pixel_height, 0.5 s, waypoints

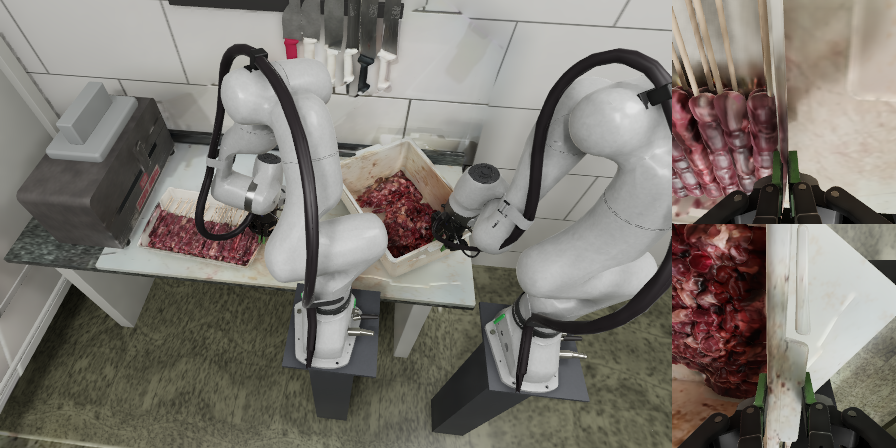R 326 1028 665, -7 99 8, 52 10 -85, 31. L -244 1141 754, -18 97 -16, 97 15 -20, 8. Camera 1189, 0 81 58, 100 -1 0

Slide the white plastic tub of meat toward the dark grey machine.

R453239155499486498469 L260244049498503501492
